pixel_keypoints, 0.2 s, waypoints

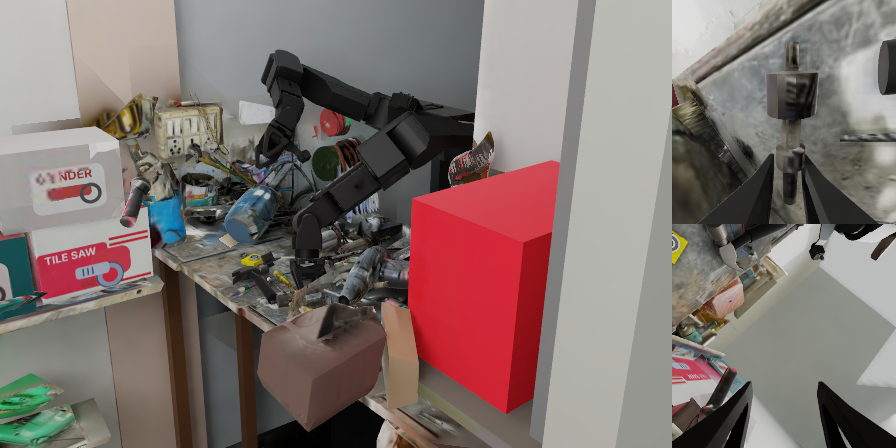R -190 -168 1831, -32 70 -64, 44 -49 -75, 51. L -66 167 1604, 0 100 -3, -23 3 97, 21. Camera 740, 0 -94 -34

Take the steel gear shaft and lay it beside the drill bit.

R445362500423416502434391498 L471537504470614497472615510
